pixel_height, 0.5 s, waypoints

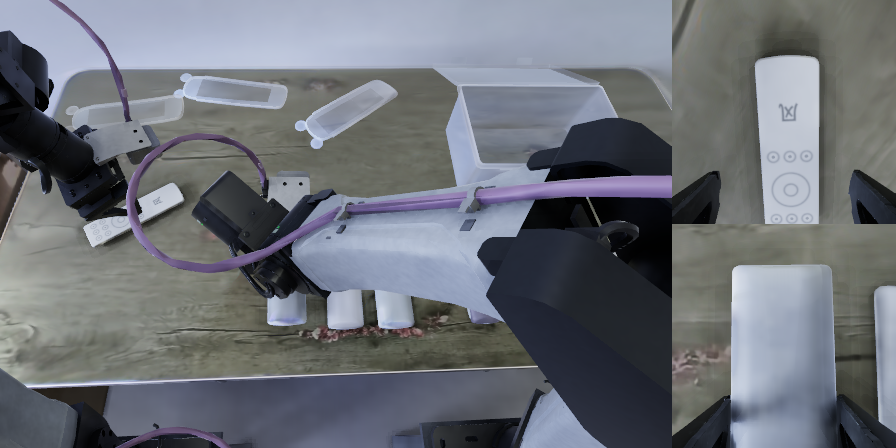R -57 519 247, -9 85 51, 100 7 6, 52. L -297 494 312, 21 97 14, 56 0 -83, 67. Camera 557, 3 88 47, 100 -3 0

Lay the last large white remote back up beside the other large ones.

R295248025497501493485 L123196060498498498500
